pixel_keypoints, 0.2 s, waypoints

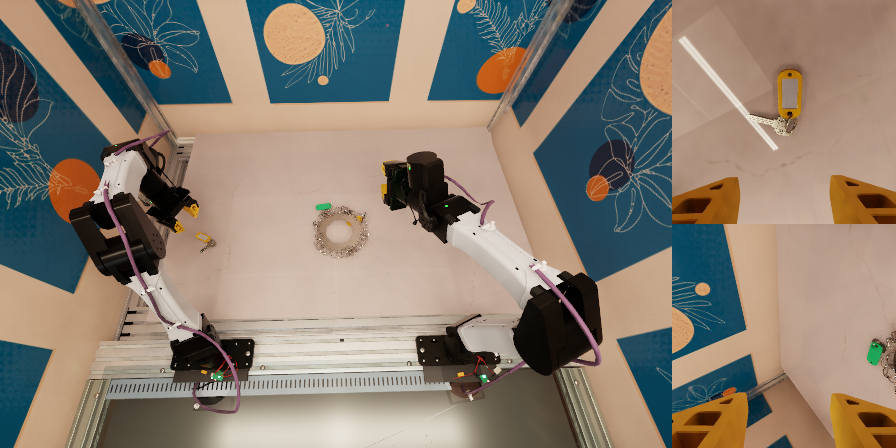R 126 -118 789, -36 -43 83, 4 88 47, 40. L -415 -7 871, 19 57 80, 45 -77 45, 41. Camera 849, -1 -50 -87

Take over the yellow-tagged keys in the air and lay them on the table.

done
